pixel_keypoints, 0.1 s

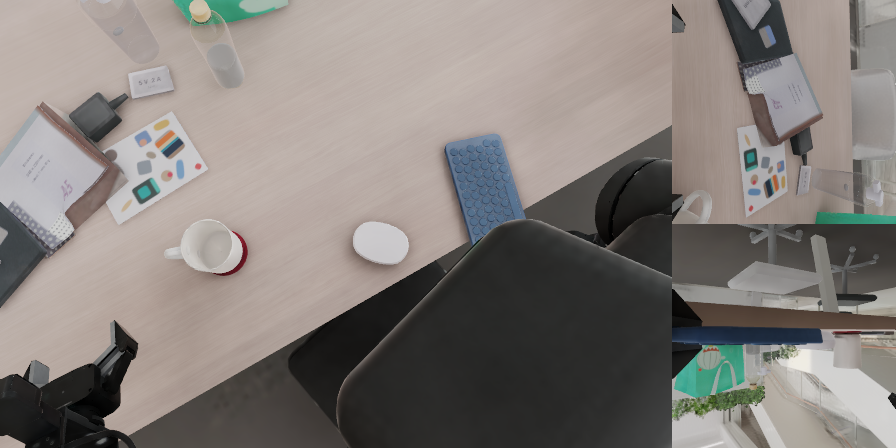R 356 17 838, -94 -33 3, 2 -17 -98, 10. L -357 158 608, -38 -61 69, 89 -45 10, 106. Camera 833, 0 -17 -99

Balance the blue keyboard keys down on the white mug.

R751542464687511459692508470 L244786500289636500201701500
